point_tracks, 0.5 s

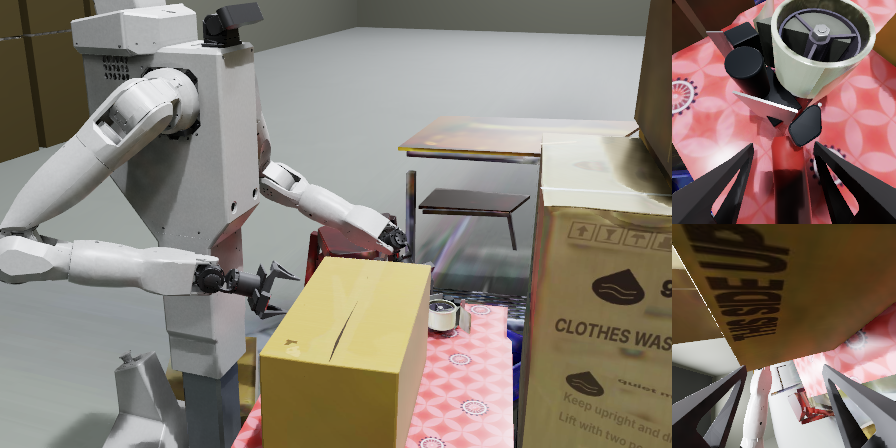R -117 178 1831, 90 25 36, -34 91 22, 89. L 258 243 2185, 38 90 -22, -80 20 -56, 69. Camera 1013, 0 -94 -34
0: (244.3, 284.1, 1.788)
1: (296.5, 275.3, 1.819)
2: (282.3, 313.8, 1.843)
10: (405.8, 268.5, 2.212)
11: (410.8, 308.9, 2.160)
12: (432.7, 301.1, 2.210)

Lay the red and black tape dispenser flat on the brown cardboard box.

0: (244.3, 284.2, 1.788)
1: (296.5, 275.2, 1.819)
2: (282.3, 313.9, 1.843)
10: (406.1, 269.5, 2.210)
11: (419.3, 306.9, 2.177)
12: (424.3, 305.2, 2.188)
